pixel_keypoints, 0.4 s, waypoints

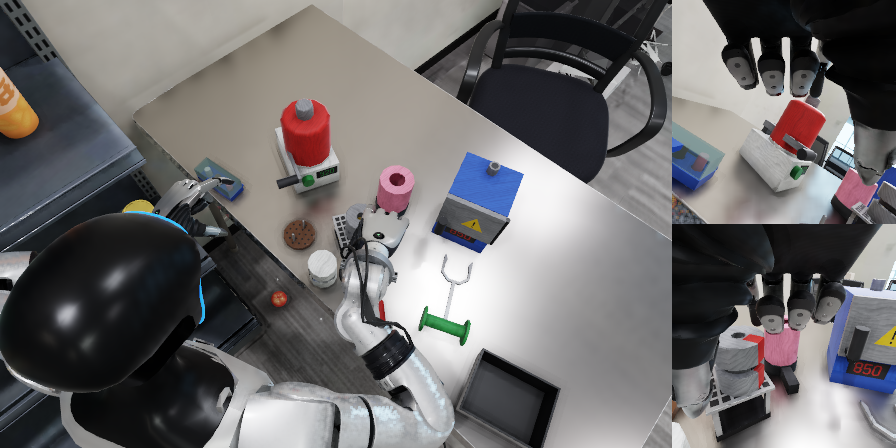R 52 25 726, -31 20 93, -44 83 -33, 70, tips 1 -59 140, 0 -154 135, 15 -88 86, 26 -92 78, 38 -100 70. L -193 -25 734, 85 15 50, 14 -99 6, 70, tips -4 61 132, -4 156 130, 11 95 81, 26 99 78, 41 102 69. Camera 781, 0 -45 -89

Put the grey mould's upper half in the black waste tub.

R559445510534454508525528494t500500500i500500500l500500500 L313460500392438500384520500t500500500i500500500
